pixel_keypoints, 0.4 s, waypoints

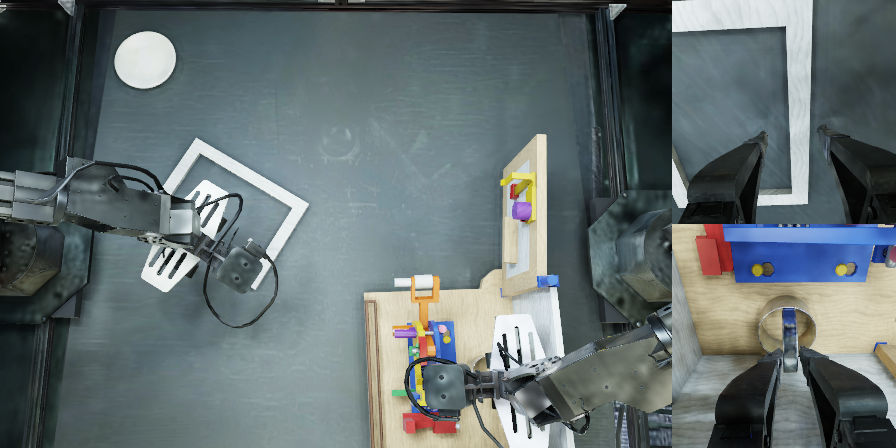R 215 201 743, -2 20 98, -5 -98 20, 11. L -197 30 835, 4 21 98, -51 85 -16, 40. Camera 857, 0 -20 -98

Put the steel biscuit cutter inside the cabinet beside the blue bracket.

R694738500665754498660701502 L341511514352558512373512512
